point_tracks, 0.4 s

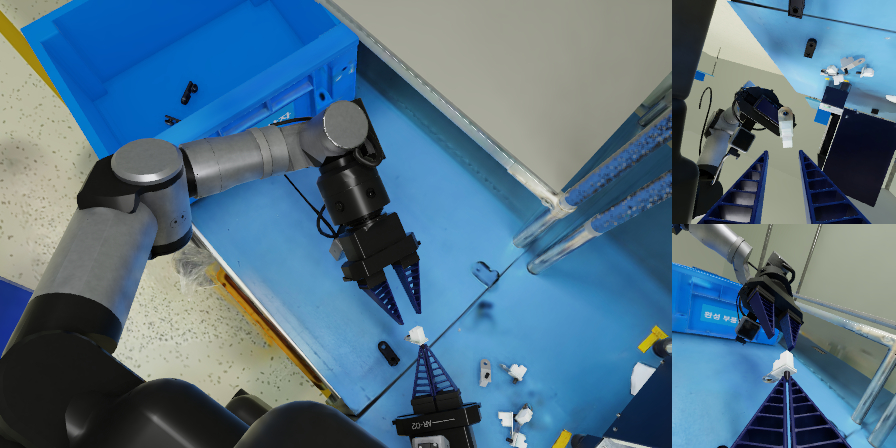R 129 186 837, -23 -96 16, 92 -26 -28, 5. L 103 129 829, 39 91 12, 80 -40 45, 32. Camera 1012, 0 -26 -97
0: (445.4, 434.8, 0.818)
1: (416.3, 352.9, 0.841)
2: (432.5, 349.6, 0.834)
10: (375.8, 237.7, 0.815)
11: (420.4, 304.8, 0.841)
12: (393.6, 321.6, 0.818)

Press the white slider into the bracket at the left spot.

0: (442.7, 433.6, 0.820)
1: (415.4, 351.8, 0.839)
2: (428.6, 349.1, 0.834)
10: (375.8, 237.6, 0.815)
11: (420.2, 304.9, 0.841)
12: (393.8, 321.4, 0.818)
